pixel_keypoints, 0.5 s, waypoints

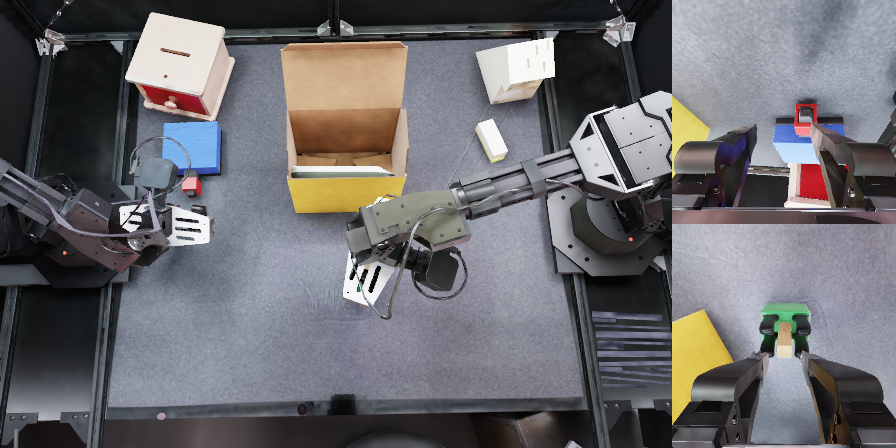R 54 64 863, 3 27 96, -34 91 -24, 28. L -260 -26 987, 17 -30 94, -98 -11 15, 49. Camera 1010, -1 -29 -96

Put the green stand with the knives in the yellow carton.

R537530488539536490528582488 L330501537332460526370460532
